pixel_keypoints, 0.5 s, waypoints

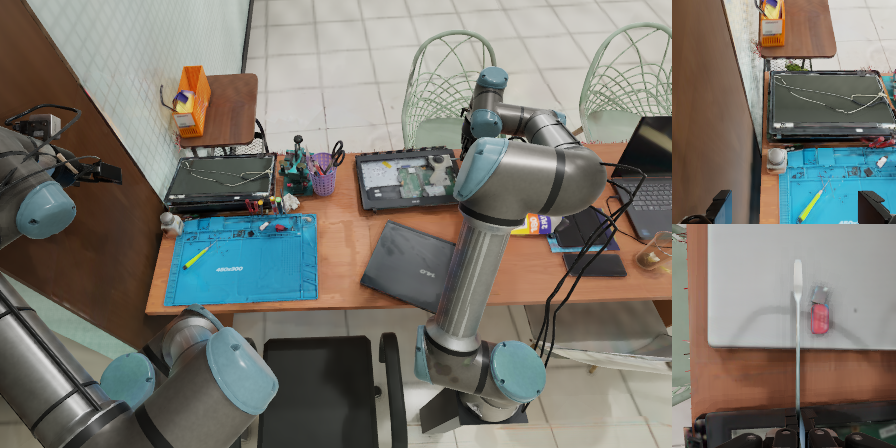R 421 -222 1289, 3 52 85, 1 85 -52, 6. L -506 -92 840, 3 7 100, 100 -4 -2, 87. Camera 1070, -2 -53 -85

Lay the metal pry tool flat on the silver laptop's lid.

R669351547656387541658392545 L225418500291434500240438500
